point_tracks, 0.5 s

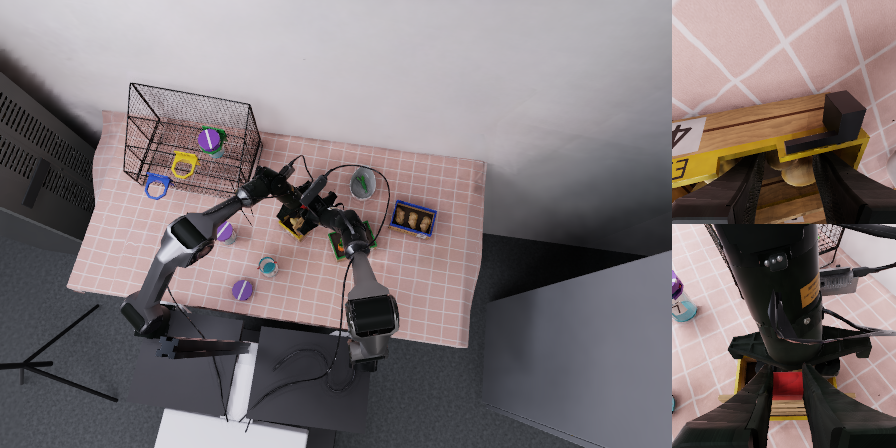R -90 -46 1127, -56 -22 80, 63 -74 23, 21. L -97 -46 1245, 35 33 88, 67 -75 1, 36. Camera 1212, 1 -29 -96
0: (327.0, 216.4, 1.031)
1: (299.4, 213.0, 1.122)
2: (308.8, 202.2, 1.132)
10: (287.3, 194.3, 1.139)
11: (310.9, 202.6, 1.245)
12: (298.9, 216.0, 1.245)

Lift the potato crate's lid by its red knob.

0: (327.0, 216.4, 1.031)
1: (301.8, 210.2, 1.125)
2: (306.4, 205.0, 1.130)
10: (287.2, 194.7, 1.140)
11: (309.1, 204.7, 1.246)
12: (300.2, 214.7, 1.245)
